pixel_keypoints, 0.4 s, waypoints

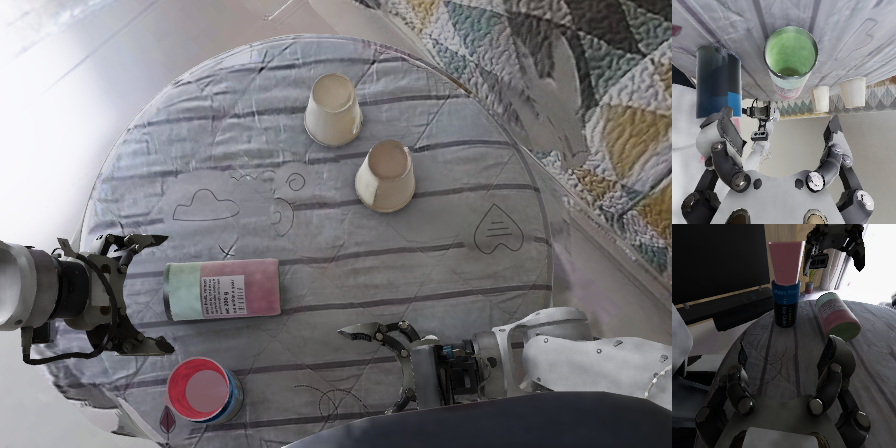R 9 176 938, -99 11 1, -11 -97 23, 102. L -187 77 918, 66 11 75, -5 -98 19, 111. Camera 1028, 0 -24 -97

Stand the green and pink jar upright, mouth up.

R742692482643797482627625483 L255590518343508520346688521
